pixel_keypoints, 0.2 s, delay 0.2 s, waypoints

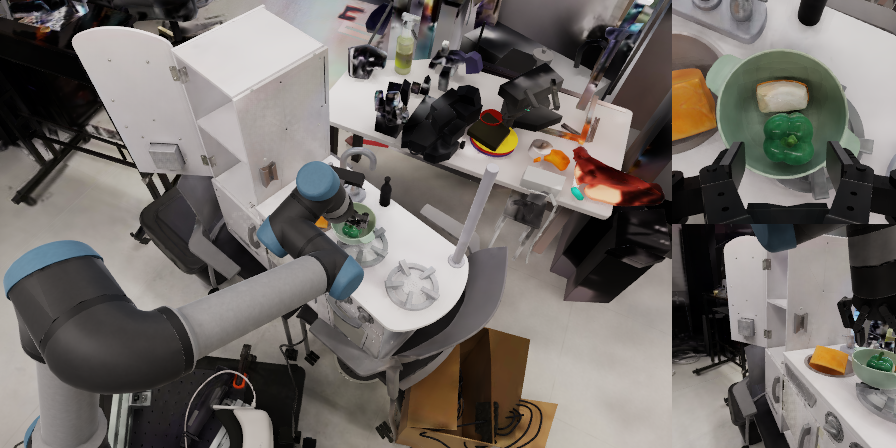R 27 -8 1124, 22 26 94, 92 27 -29, 55. Camera 1304, -1 -58 -81

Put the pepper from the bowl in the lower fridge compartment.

R505474508498489507529503508
